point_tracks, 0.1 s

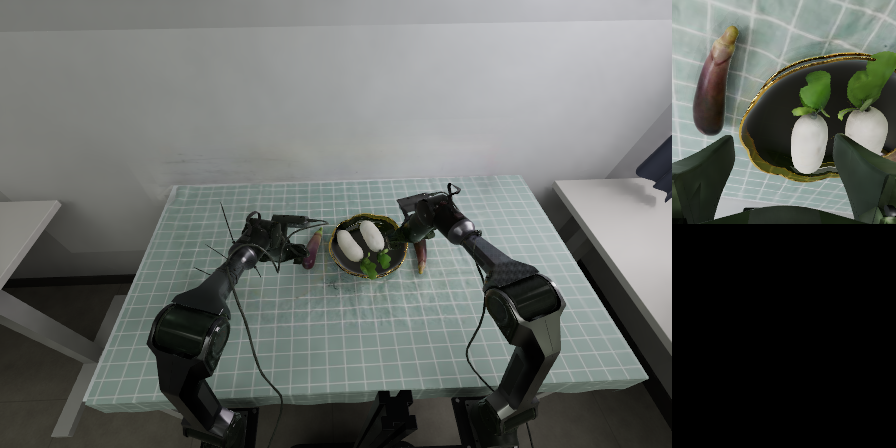R 193 47 886, -11 36 92, -94 26 -22, 78. L -138 95 873, 9 35 93, -99 -6 11, 69. Camera 855, 0 -64 -77
0: (418.8, 225.2, 0.775)
1: (419.0, 235.8, 0.897)
2: (388.2, 245.1, 0.876)
10: (275.4, 245.7, 0.761)
11: (271.5, 256.8, 0.878)
12: (302.4, 259.0, 0.868)

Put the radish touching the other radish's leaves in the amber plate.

0: (419.4, 224.7, 0.773)
1: (418.8, 235.2, 0.895)
2: (387.8, 244.3, 0.873)
10: (275.5, 245.6, 0.761)
11: (271.4, 256.8, 0.878)
12: (302.5, 258.9, 0.868)
